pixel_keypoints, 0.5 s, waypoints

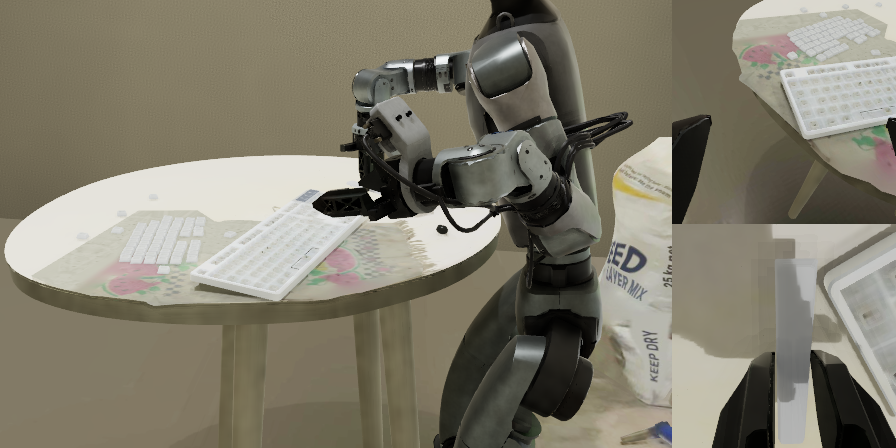R 62 -71 1516, 1 94 33, -79 21 -58, 15. L 11 -34 945, -76 7 64, 60 -30 74, 82. Camera 423, 0 -95 -30

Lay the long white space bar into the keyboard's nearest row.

R509344367511458365498457377 L600437500
